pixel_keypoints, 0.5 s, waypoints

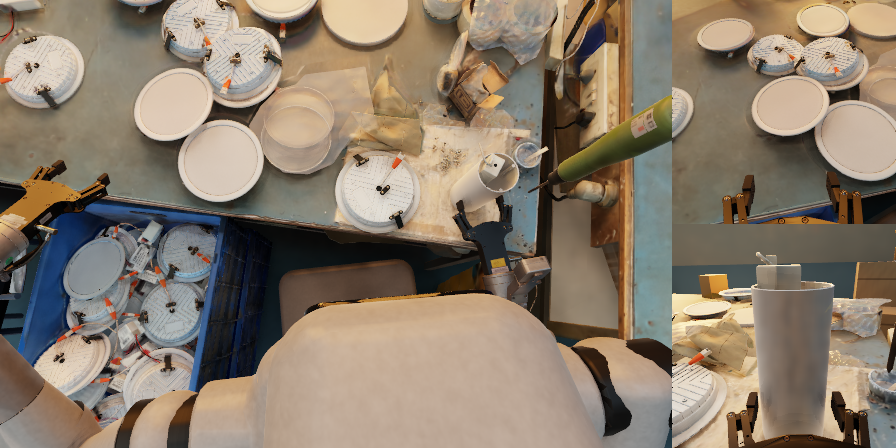R 281 -37 738, -18 -97 18, 98 -17 4, 70. L -415 -78 614, 23 -67 71, 96 28 -4, 70. Camera 778, 0 -18 -98

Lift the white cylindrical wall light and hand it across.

R655538505619455504660444503
